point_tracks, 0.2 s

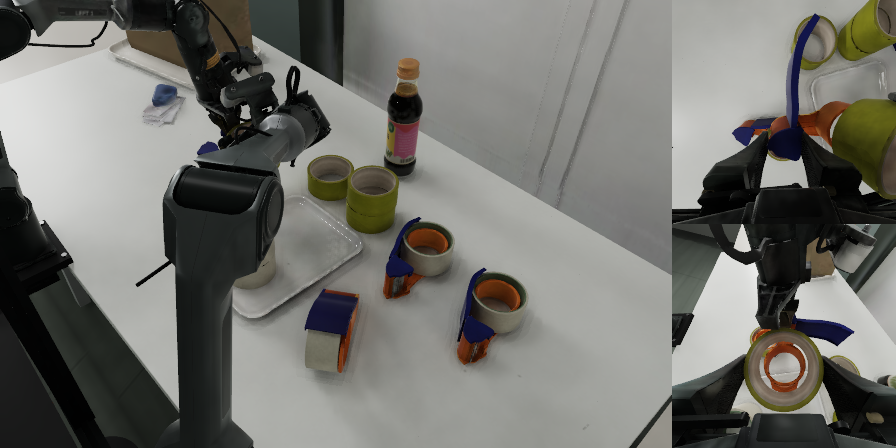R -134 -130 970, -41 2 91, 83 -42 38, 90. L -190 -172 1061, 19 68 71, 45 58 -68, 40. Camera 749, 0 -73 -69
0: (277.9, 133.0, 0.861)
1: (224.4, 157.2, 0.949)
2: (283.4, 132.7, 0.991)
10: (206.9, 70.3, 0.976)
11: (235.4, 136.3, 1.040)
12: (224.5, 120.4, 1.081)

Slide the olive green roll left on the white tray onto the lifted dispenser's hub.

0: (278.2, 133.4, 0.863)
1: (235.9, 152.8, 0.959)
2: (272.9, 137.7, 0.986)
10: (206.9, 70.3, 0.976)
11: (231.7, 130.9, 1.054)
12: (228.1, 125.6, 1.067)
